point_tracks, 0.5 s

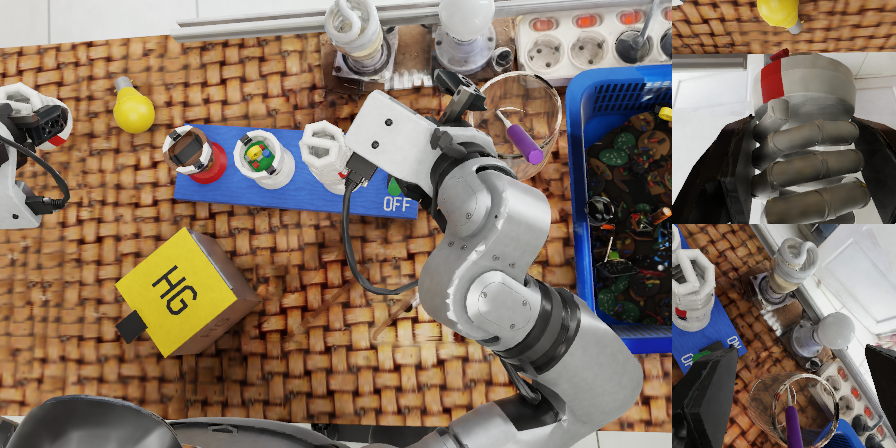R 74 -97 621, -21 -54 81, 47 -78 -41, 70. L -313 -113 729, 12 -43 90, -99 4 15, 52. Camera 853, -18 -15 -97
0: (468.6, 181.3, 0.524)
1: (394.1, 156.1, 0.639)
2: (446.5, 70.1, 0.603)
10: (-33.0, 154.3, 0.621)
11: (3.4, 117.7, 0.734)
12: (67.3, 113.3, 0.723)

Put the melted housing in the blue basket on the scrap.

0: (433.3, 155.2, 0.555)
1: (354.7, 134.0, 0.664)
2: (405.4, 50.4, 0.631)
10: (-33.2, 154.3, 0.621)
11: (8.4, 117.3, 0.733)
12: (62.0, 113.6, 0.724)
